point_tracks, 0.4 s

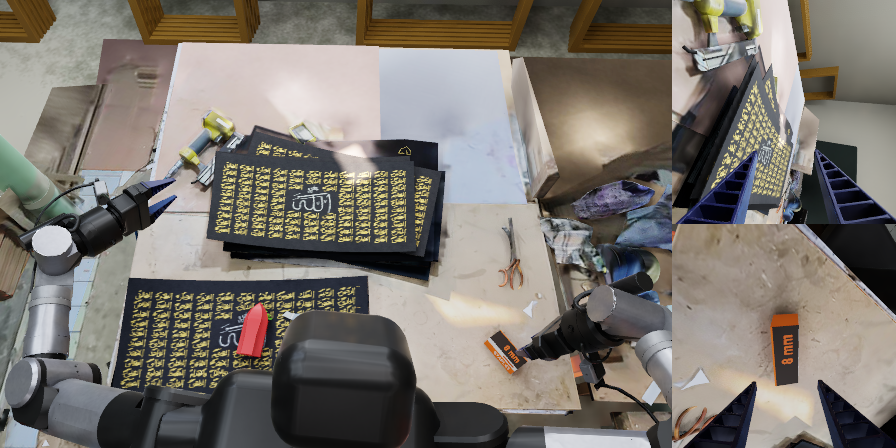R 426 271 1042, -22 46 86, -80 42 -43, 57. L -385 -82 1095, 58 -54 61, 21 -62 -75, 56. Camera 1156, 0 -43 -90
0: (561.6, 331.5, 0.939)
1: (537.9, 336.7, 1.059)
2: (516.5, 355.3, 1.025)
10: (127.8, 216.2, 1.022)
11: (170.7, 177.9, 1.067)
12: (172.4, 199.8, 1.123)

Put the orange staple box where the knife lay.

0: (563.5, 330.3, 0.934)
1: (539.5, 335.5, 1.054)
2: (517.9, 354.4, 1.020)
10: (127.9, 216.3, 1.022)
11: (170.7, 177.7, 1.066)
12: (172.4, 200.1, 1.124)
